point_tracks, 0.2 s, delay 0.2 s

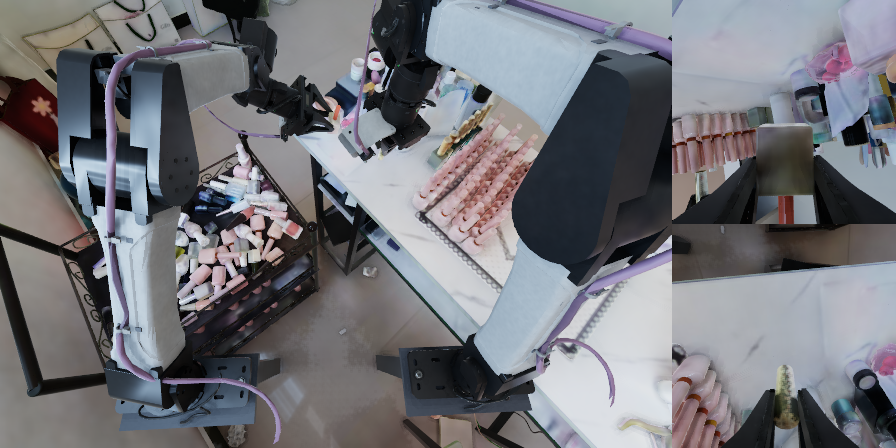R 92 -148 535, -8 33 94, -57 -79 23, 13. L -17 -225 605, 79 13 60, -2 -97 23, 30. Camera 665, 3 -41 -91
0: (403.6, 100.1, 0.423)
1: (389.4, 153.2, 0.532)
2: (379.0, 140.9, 0.539)
10: (277.6, 98.7, 0.533)
11: (328.1, 110.3, 0.611)
12: (328.5, 130.8, 0.599)

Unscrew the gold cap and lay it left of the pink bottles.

0: (395.8, 132.7, 0.476)
1: (386.5, 177.5, 0.581)
2: (380.7, 170.8, 0.588)
10: (273.7, 106.2, 0.560)
11: (326.1, 122.5, 0.621)
12: (326.6, 129.4, 0.613)
